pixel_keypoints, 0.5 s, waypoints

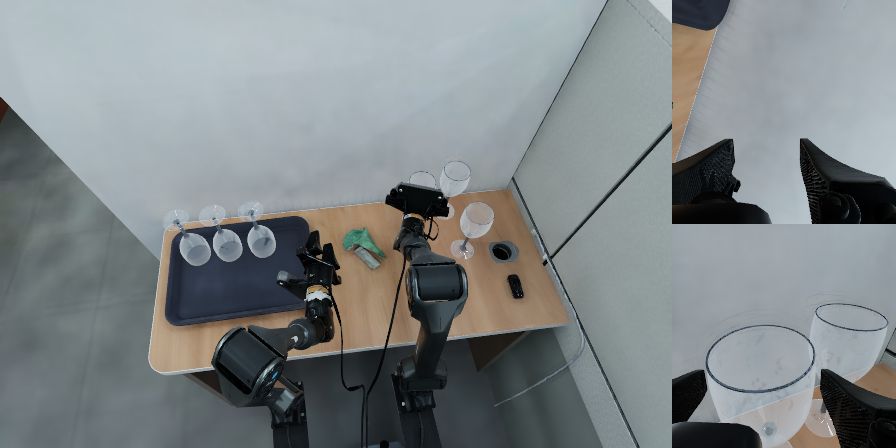R 230 -93 1104, 26 -63 73, 96 21 -16, 99. L -37 44 984, 1 -81 59, -52 -51 -69, 55. Camera 1047, -3 -54 -84

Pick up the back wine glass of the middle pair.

R578490501564444501604456502 L483593500475515497494538502
